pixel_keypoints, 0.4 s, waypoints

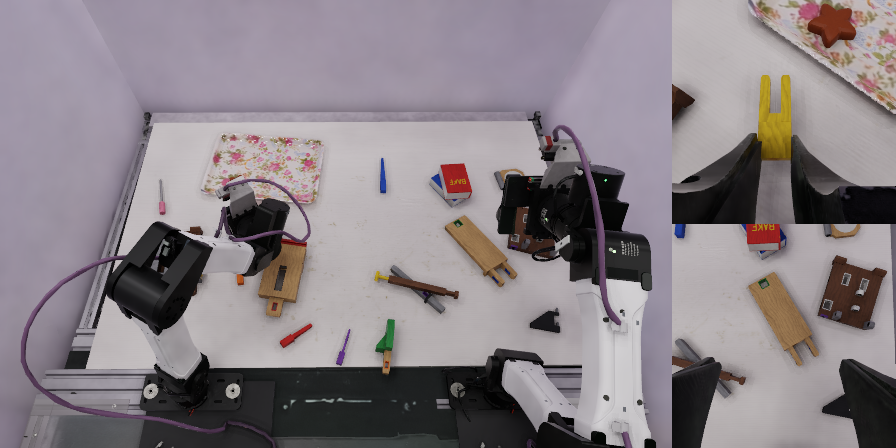R 338 -21 790, -1 -37 93, 100 -1 0, 86. L -231 -9 1062, -53 -46 71, 82 -47 31, 23. Camera 952, 0 -53 -85

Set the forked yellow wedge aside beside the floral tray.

R722523500 L421538510403497502395503509
